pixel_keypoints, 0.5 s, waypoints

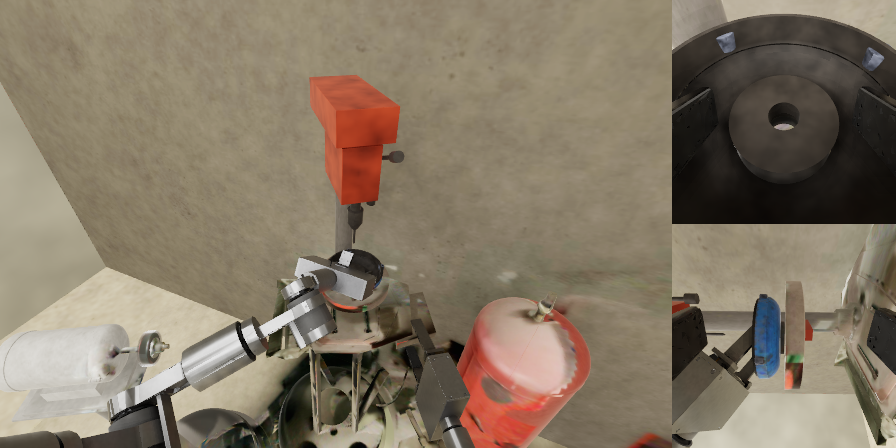R 177 260 723, -17 -58 80, 0 81 58, 94. L 48 123 847, 36 4 93, 90 26 -36, 79. Base. Camera 1692, 0 -81 -59

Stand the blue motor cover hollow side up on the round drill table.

R600750500581647497574694503 L499577471535578472497560477 B500500500
